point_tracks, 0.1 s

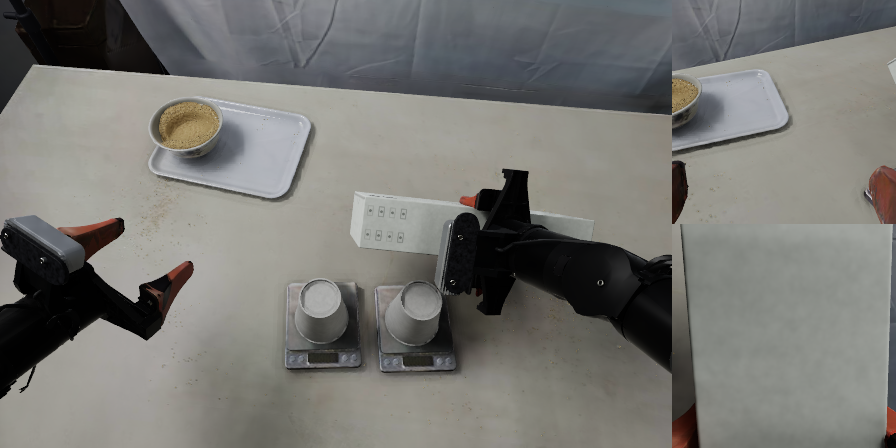R 165 7 567, -27 -20 94, 12 -98 -17, 62. L -216 30 513, 48 -49 73, 85 47 -24, 94. Camera 642, 0 -50 -86
0: (531.2, 254.8, 0.454)
1: (461.2, 261.0, 0.574)
2: (471.9, 197.8, 0.560)
10: (47.5, 317.5, 0.425)
11: (185.5, 274.7, 0.499)
12: (110.6, 226.6, 0.527)

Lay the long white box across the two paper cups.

0: (516.5, 276.0, 0.442)
1: (451.1, 254.8, 0.561)
2: (462.6, 205.4, 0.539)
10: (47.6, 317.3, 0.425)
11: (185.6, 274.6, 0.499)
12: (110.5, 226.5, 0.527)
